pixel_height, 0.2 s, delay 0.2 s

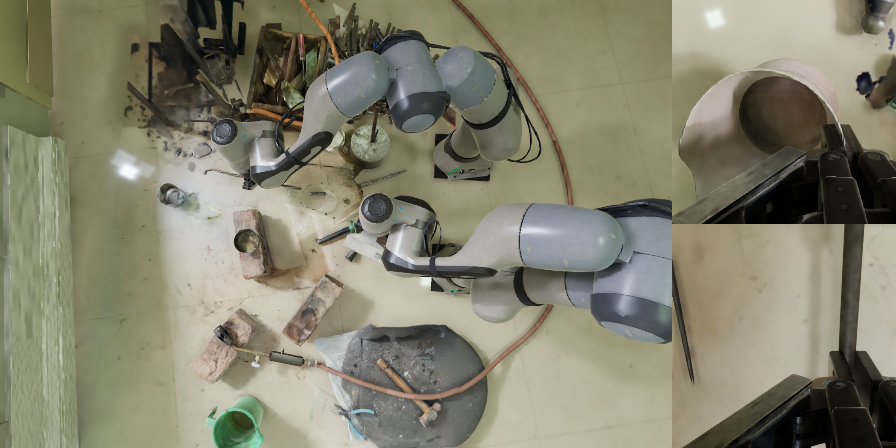R -278 1061 292, -1 100 -7, -21 -7 -98, 9. L 134 1007 103, 13 99 -5, -89 14 43, 5. Camera 1141, 0 99 12, 100 0 0

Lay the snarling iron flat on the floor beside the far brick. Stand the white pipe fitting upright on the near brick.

R277203108502565498491 L355257213498474500495
